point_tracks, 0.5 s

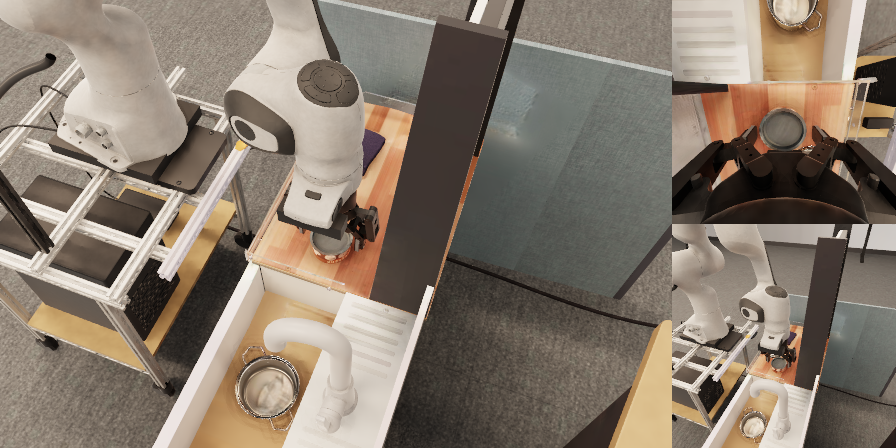R -8 18 968, 0 54 84, -94 -30 20, 85. Camera 943, 0 -55 -83
0: (330.2, 190.9, 0.867)
1: (362.5, 245.8, 0.958)
2: (300.4, 225.9, 0.978)

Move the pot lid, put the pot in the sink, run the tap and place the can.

0: (333.7, 197.6, 0.870)
1: (364.1, 251.7, 0.960)
2: (304.3, 232.3, 0.980)
